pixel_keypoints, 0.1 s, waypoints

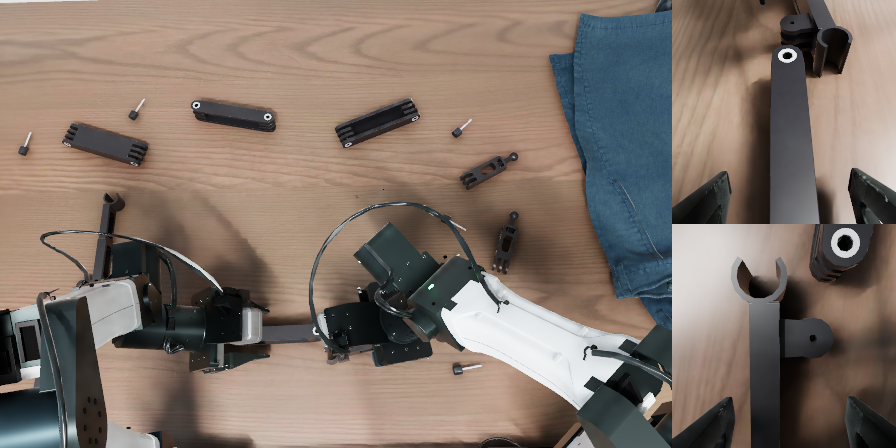R 51 149 873, -33 36 87, -22 -93 30, 52. L -104 150 884, 82 15 55, 4 95 -32, 59. Camera 907, -2 -34 -94

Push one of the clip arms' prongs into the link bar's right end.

R579642505549715503537638505 L343655501427712498427621502
